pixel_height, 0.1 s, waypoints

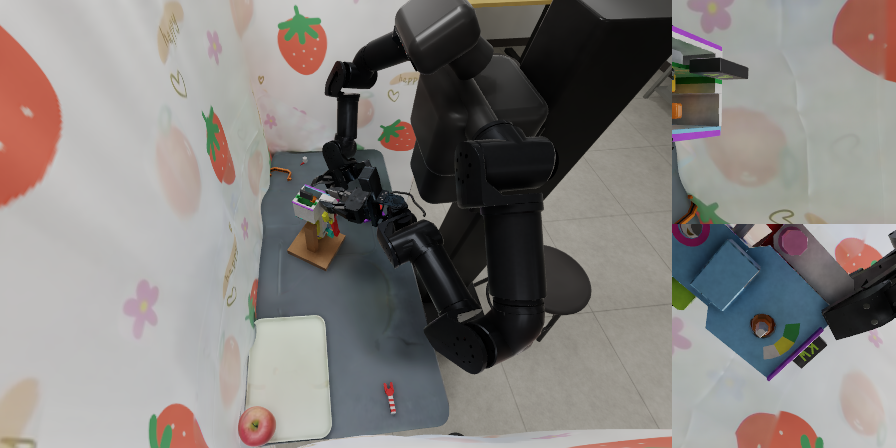R -58 794 668, -57 -35 -74, -43 -64 64, 45. L -24 689 555, -86 25 44, 45 0 89, 34. Camera 956, 0 83 56, 100 0 0

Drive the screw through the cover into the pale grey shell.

R320191155489514480501 L328199265499500500466
